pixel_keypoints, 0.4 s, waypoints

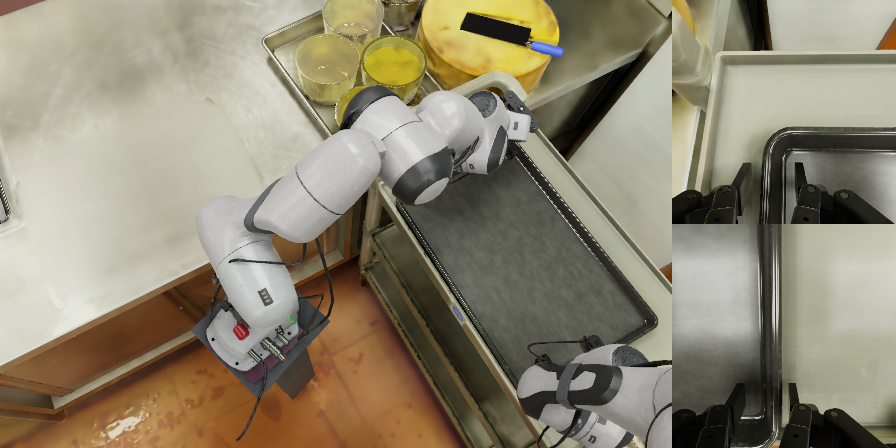R 473 377 1131, -3 42 91, 47 81 -36, 40. L 467 -219 1397, 44 12 89, 48 81 -34, 39. Camera 1284, 0 -41 -91

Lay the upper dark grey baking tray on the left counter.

R729738509700732507714764509 L659367503672399501658372504
